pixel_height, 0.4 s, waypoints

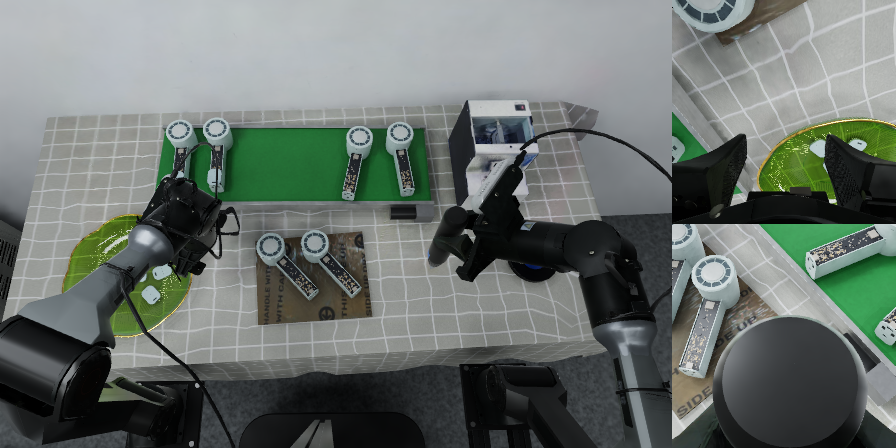R 183 622 246, -56 72 40, 59 1 81, 37. L -237 761 269, -21 97 10, -33 2 -94, 67. Camera 857, 1 92 38, 100 -1 0

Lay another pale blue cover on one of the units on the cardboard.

R450227242503502502463 L165255085497437481477
